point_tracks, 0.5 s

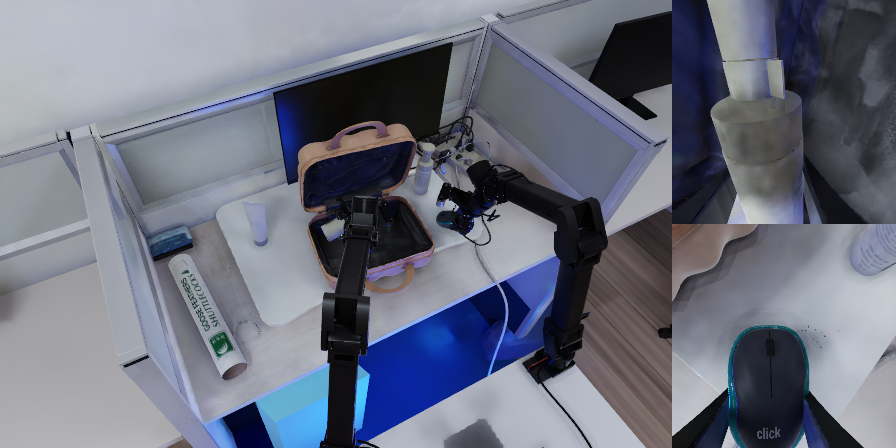R 350 -10 1359, -34 39 86, 41 -75 51, 51. L 32 -5 1275, -18 -16 97, 45 87 23, 48. Camera 1092, 0 -63 -77
0: (480.4, 203.1, 1.257)
1: (452.0, 230.0, 1.341)
2: (458.9, 211.7, 1.377)
10: (357.4, 229.9, 1.159)
11: (353.0, 232.9, 1.283)
12: (342.2, 211.5, 1.267)

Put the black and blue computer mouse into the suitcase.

0: (480.8, 202.1, 1.254)
1: (454.1, 223.4, 1.349)
2: (457.1, 215.6, 1.365)
10: (354.5, 231.8, 1.204)
11: (344.8, 234.1, 1.322)
12: (342.6, 226.1, 1.320)
